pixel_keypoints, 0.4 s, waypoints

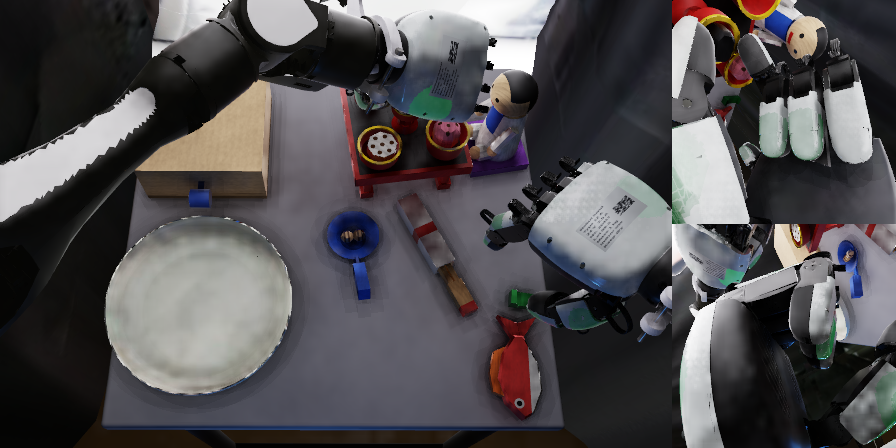R 170 42 611, -70 47 55, 55 83 -1, 51, tips 36 108 76, 38 32 83, 11 74 12, 24 73 -4, 37 72 -19. L 76 -134 692, -1 48 88, 100 0 1, 24, tips 50 -99 59, 49 -49 63, 29 -76 1, 46 -71 -7, 57 -73 -27. Camera 702, 0 -41 -91

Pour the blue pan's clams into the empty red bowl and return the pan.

R796470502654517504700615506t500500500i500500500m500500500 L587167485597301487547301487t500500500i500500500
